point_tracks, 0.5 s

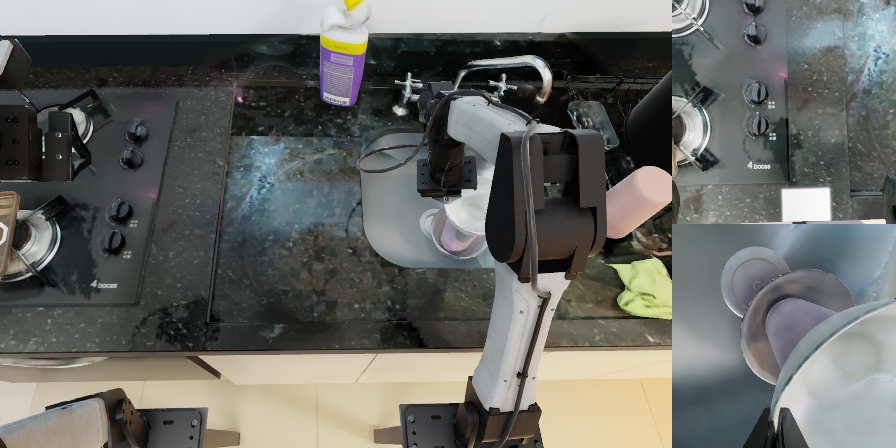R 213 -51 820, 23 45 86, 97 -3 -24, 4. L -330 -75 463, -5 -1 100, 100 0 5, 98. Camera 870, 5 -45 -89
0: (446.1, 162.0, 0.716)
1: (439.7, 198.0, 0.823)
2: (452.7, 197.5, 0.817)
10: (-64.0, 133.8, 0.343)
11: (89.7, 156.1, 0.466)
12: (-22.0, 155.4, 0.460)

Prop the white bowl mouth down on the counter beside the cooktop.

0: (447.2, 165.2, 0.719)
1: (441.1, 201.9, 0.824)
2: (451.7, 201.4, 0.819)
10: (-64.1, 133.8, 0.343)
11: (89.7, 156.0, 0.466)
12: (-22.1, 155.4, 0.460)
